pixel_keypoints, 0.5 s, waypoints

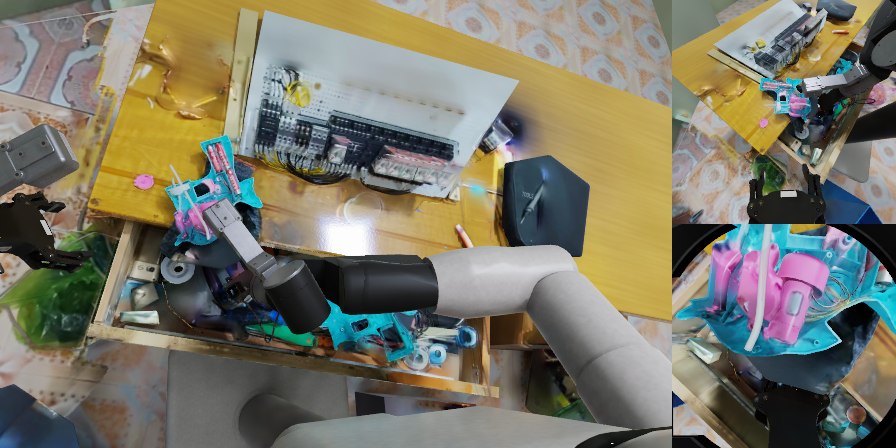R -171 92 762, -47 2 88, 76 -50 42, 31. L -349 9 554, 16 2 99, 51 85 -10, 68. Camera 811, 30 -29 -91

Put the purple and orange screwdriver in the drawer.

R422581513399576523408568505 L146510500250556500217466501
